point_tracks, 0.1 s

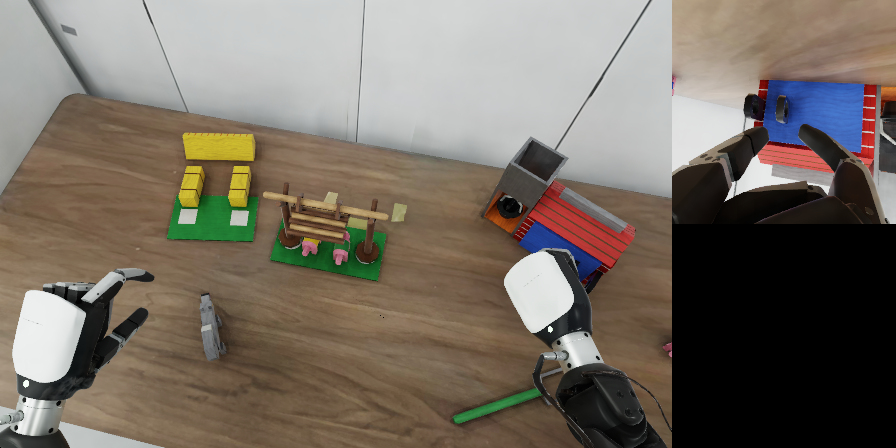R 337 82 745, 72 -21 67, -62 -63 47, 24, tips -8 132 178, -6 177 172, -12 129 110, -34 125 105, -51 127 109. L -248 94 630, 61 -17 77, 25 -89 -39, 42, tips 55 124 171, 51 188 164, 41 132 105, 62 129 97, 78 128 96. Camera 764, 0 -48 -88
0: (521.1, 303.1, 0.665)
1: (570.0, 288.1, 0.734)
2: (545.8, 268.4, 0.755)
3: (-0.008, 0.132, 0.178)
4: (-0.006, 0.177, 0.172)
5: (-0.012, 0.129, 0.110)
6: (-0.034, 0.125, 0.105)
7: (-0.051, 0.127, 0.109)
10: (43.6, 328.3, 0.537)
11: (145.8, 276.4, 0.618)
12: (141.3, 316.6, 0.642)
13: (0.055, 0.124, 0.171)
14: (0.051, 0.188, 0.164)
15: (0.041, 0.132, 0.105)
16: (0.062, 0.129, 0.097)
17: (0.078, 0.128, 0.096)

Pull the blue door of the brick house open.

0: (523.8, 301.8, 0.669)
1: (571.4, 286.4, 0.739)
2: (548.9, 268.2, 0.758)
10: (43.8, 328.5, 0.537)
11: (146.1, 274.5, 0.617)
12: (141.1, 319.0, 0.644)
14: (0.050, 0.187, 0.164)
